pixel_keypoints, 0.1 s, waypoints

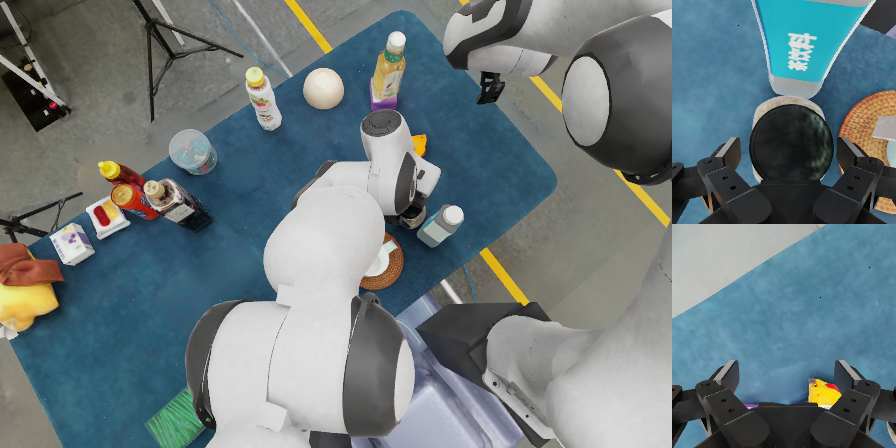R 328 -327 893, 2 20 98, 12 97 -20, 85. L 173 -45 939, 29 39 87, -50 84 -21, 85. Camera 985, 0 -21 -98

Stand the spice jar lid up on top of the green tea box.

R660241499636259500645323499 L563439506559502508581445506
